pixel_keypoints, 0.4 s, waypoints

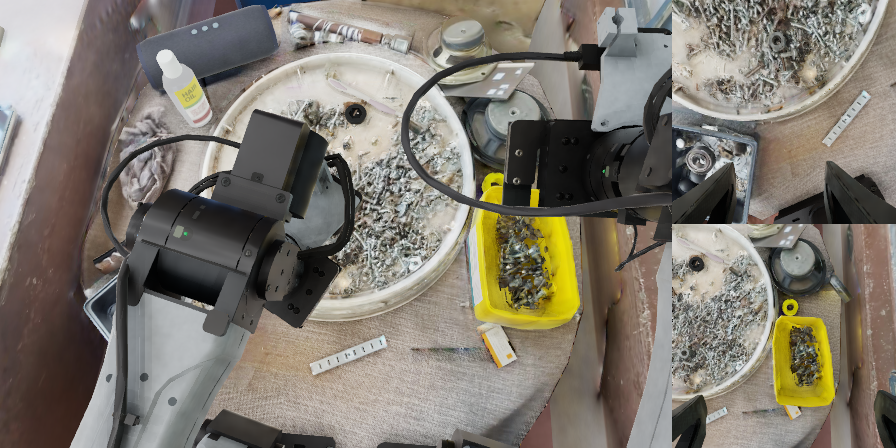R 203 -47 439, 7 -13 99, 100 5 -6, 98. L -50 48 535, 7 13 99, 82 56 -13, 54. Camera 718, -4 -35 -93

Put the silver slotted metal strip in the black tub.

L476614588502660564467597567
